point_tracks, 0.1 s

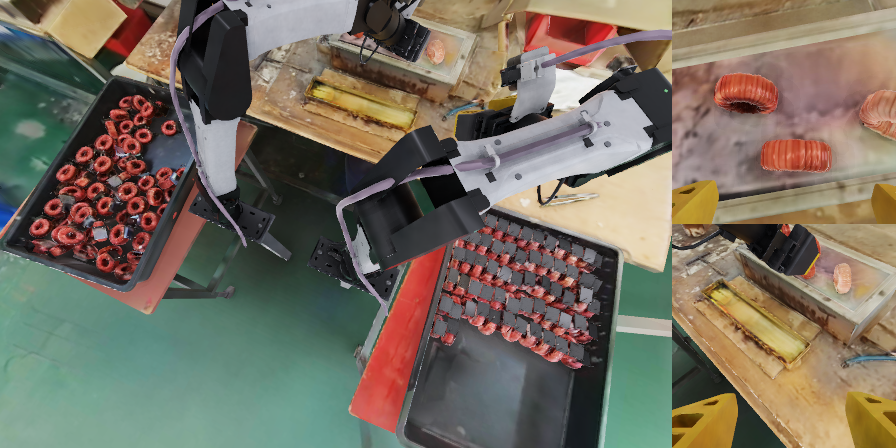R 238 -187 449, -31 -64 70, 93 -35 10, 54. L 145 -421 608, 41 -37 83, 82 55 -16, 76. Camera 654, -1 -26 -96
0: (540.2, 142.5, 0.364)
1: (459.4, 118.7, 0.445)
2: (498.6, 104.9, 0.452)
10: (386.5, 24.4, 0.508)
11: (418.8, 46.8, 0.600)
12: (382.2, 28.2, 0.616)

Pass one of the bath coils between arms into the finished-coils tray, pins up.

0: (540.4, 142.3, 0.364)
1: (459.6, 118.6, 0.445)
2: (498.5, 104.9, 0.452)
10: (385.7, 30.3, 0.517)
11: (417.0, 52.6, 0.611)
12: (381.0, 33.8, 0.626)
